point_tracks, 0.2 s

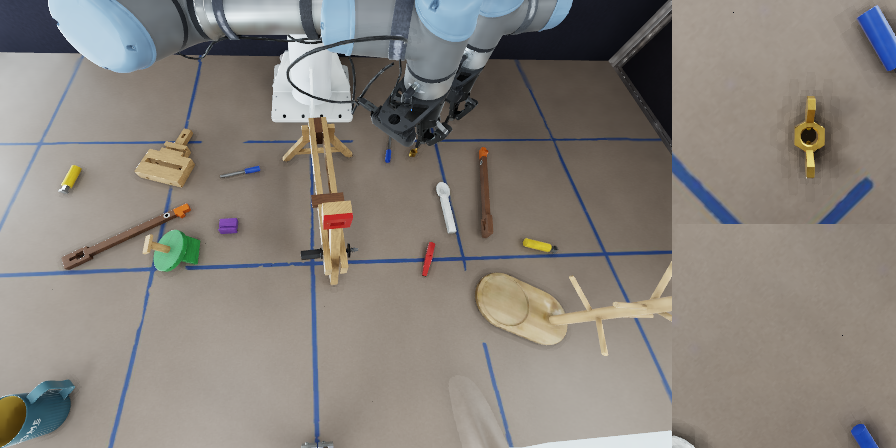R 170 -191 623, 13 23 97, -74 -63 24, 34. L 295 -303 799, -4 41 91, -75 -62 24, 43. Camera 703, 5 -41 -91
0: (421.9, 103.1, 0.507)
1: (422.7, 144.7, 0.616)
2: (403.1, 131.2, 0.629)
10: (458.3, 80.6, 0.690)
11: (430.6, 111.8, 0.807)
12: (449.0, 123.5, 0.792)

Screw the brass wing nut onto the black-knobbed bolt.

0: (421.9, 103.1, 0.507)
1: (422.7, 144.7, 0.616)
2: (403.0, 131.2, 0.629)
10: (456.1, 79.6, 0.693)
11: (428.7, 110.6, 0.810)
12: (446.7, 122.3, 0.795)
